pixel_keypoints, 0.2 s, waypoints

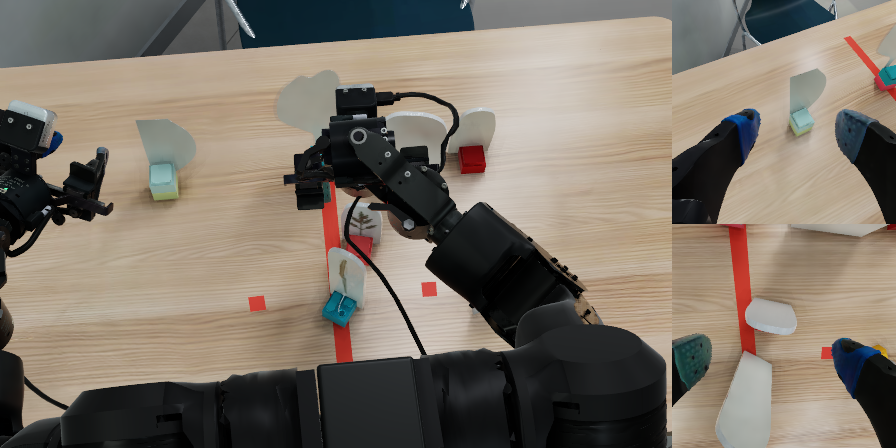R 33 -39 1109, 5 16 99, 100 -8 -4, 76. L -281 -84 1046, 31 -53 79, 94 32 -16, 51. Camera 1120, 0 -44 -90

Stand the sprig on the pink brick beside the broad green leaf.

R527411506484453504570460504 L183470500276402499215371500
